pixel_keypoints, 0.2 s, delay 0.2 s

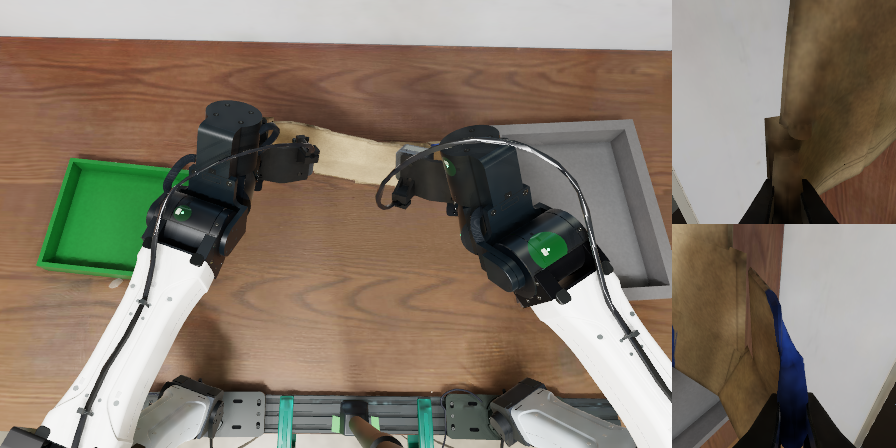R 180 -102 639, 13 -59 80, -6 -81 -59, 11. L -126 -141 678, -2 -62 79, -15 78 61, 12. Camera 885, 2 -32 -95

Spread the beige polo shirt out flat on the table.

R625549510617499521619479537 L385529533402486542403468559
